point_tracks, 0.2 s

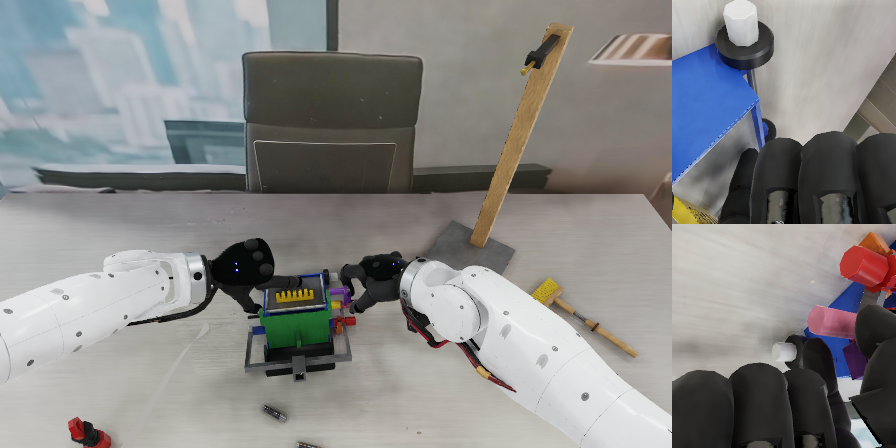R 29 136 746, -64 66 38, 13 58 -80, 23, tips -17 -132 191, -8 -160 191, -19 -117 104, -8 -115 99, 5 -116 88. L -123 117 776, 24 55 80, 77 -61 19, 63, tips -43 114 205, -31 188 200, -13 122 113, 1 121 103, 13 122 90. Camera 695, 0 -69 -73
0: (398.1, 257.0, 0.701)
1: (350.0, 290.2, 0.763)
2: (353.8, 307.5, 0.729)
3: (-0.017, -0.132, 0.191)
4: (-0.008, -0.160, 0.191)
5: (-0.019, -0.117, 0.104)
6: (-0.008, -0.115, 0.099)
7: (0.005, -0.116, 0.088)
10: (244.7, 254.8, 0.680)
11: (288.5, 271.9, 0.784)
12: (253.6, 300.1, 0.768)
13: (-0.043, 0.114, 0.205)
14: (-0.031, 0.188, 0.200)
15: (-0.013, 0.122, 0.113)
16: (0.001, 0.121, 0.103)
17: (0.013, 0.122, 0.090)

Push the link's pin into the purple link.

0: (406.8, 243.9, 0.682)
1: (356.7, 278.4, 0.746)
2: (361.1, 296.9, 0.709)
3: (-0.016, -0.132, 0.191)
6: (-0.009, -0.115, 0.098)
10: (236.1, 252.9, 0.671)
11: (281.1, 270.1, 0.776)
12: (244.6, 299.0, 0.759)
14: (-0.031, 0.187, 0.200)
